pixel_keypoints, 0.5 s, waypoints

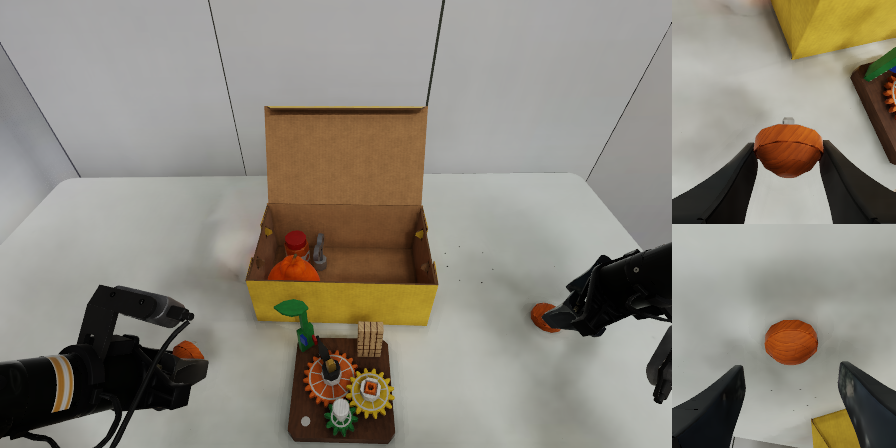R 331 115 512, -24 45 86, -76 46 -46, 67. L -188 173 441, 44 20 88, 89 6 -46, 45. Camera 491, -2 -73 -68

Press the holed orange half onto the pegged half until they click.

R814580500745595502715648498 L303738514419758434416734404
